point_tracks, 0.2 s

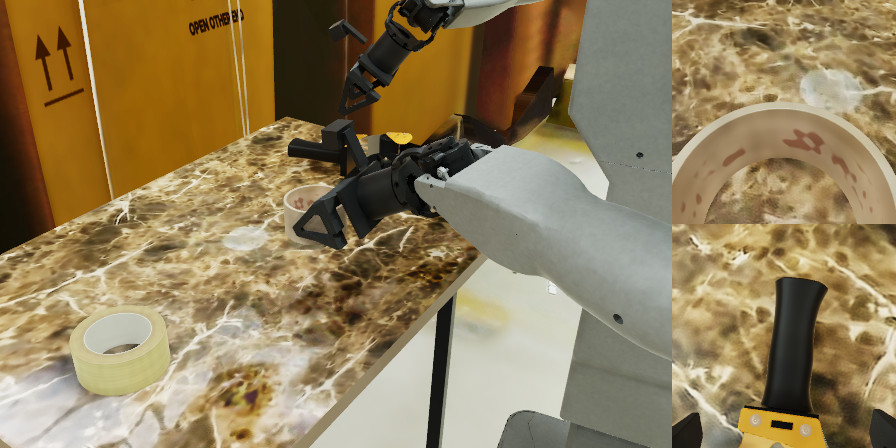R 24 -220 1240, -58 63 51, 24 -47 85, 75. L -24 -13 927, -75 22 62, 49 -43 75, 83. Camera 569, -1 -87 -50
0: (391.5, 49.7, 1.179)
1: (343.5, 109.5, 1.200)
2: (355.3, 92.3, 1.281)
10: (389.8, 191.9, 0.852)
11: (336.7, 198.6, 0.966)
12: (297.1, 231.4, 0.888)

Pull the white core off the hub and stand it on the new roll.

0: (405.2, 46.2, 1.173)
1: (355.0, 105.0, 1.190)
2: (364.0, 87.8, 1.272)
10: (386.8, 199.1, 0.838)
11: (321.0, 214.0, 0.930)
12: (299.7, 235.5, 0.881)
